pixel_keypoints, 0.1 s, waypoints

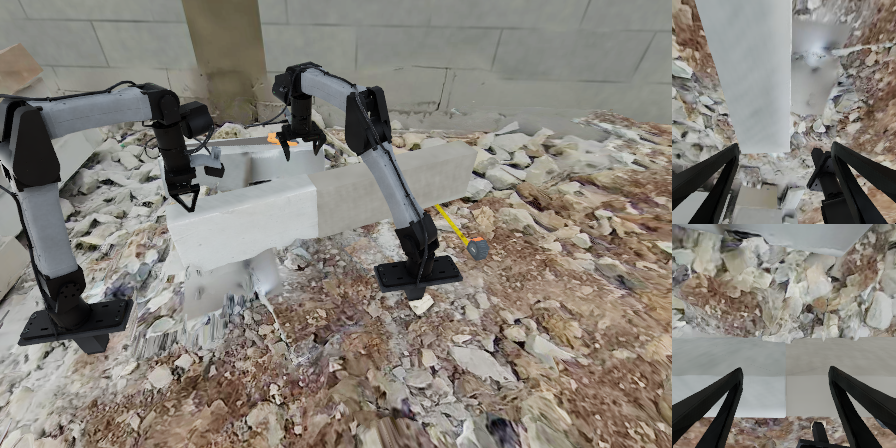R -107 -216 1077, -8 67 73, 91 -25 33, 88. L -372 -70 884, -1 77 64, 40 59 -71, 98. Camera 783, 0 -76 -65

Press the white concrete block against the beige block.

R466321437446382443484372447 L333389441351478443345436453
